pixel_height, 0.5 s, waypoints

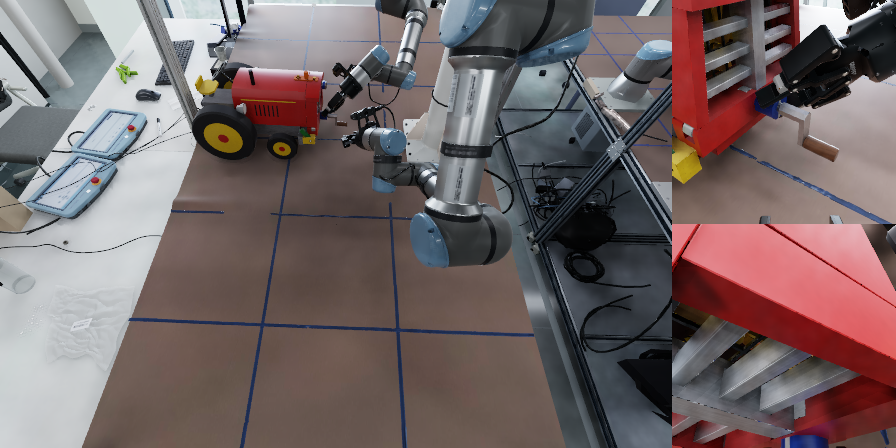R -48 880 1121, -71 51 -49, 5 73 68, 47. L 50 874 987, -38 58 72, 88 0 47, 43. Camera 1009, 0 83 56, 100 0 0

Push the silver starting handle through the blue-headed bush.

R343096178500500500499 L351137135500500500501
